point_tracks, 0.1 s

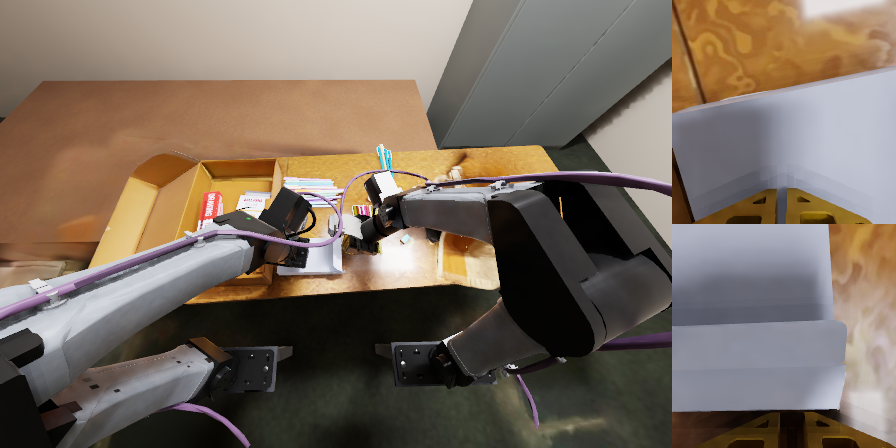R 29 57 592, -58 41 71, 0 -87 50, 6. L -107 73 551, 5 21 98, 99 14 -8, 0. Camera 565, 1 -46 -89
0: (378.3, 227.5, 0.508)
1: (346.8, 249.6, 0.586)
2: (346.5, 240.9, 0.599)
10: (278.9, 248.3, 0.434)
11: (297.4, 253.8, 0.550)
12: (289.7, 252.6, 0.551)

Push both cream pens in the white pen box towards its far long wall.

0: (370.0, 225.7, 0.508)
1: (340.9, 248.9, 0.588)
2: (340.3, 240.2, 0.600)
10: (278.7, 251.5, 0.441)
11: (295.6, 257.5, 0.557)
12: (287.9, 256.3, 0.558)
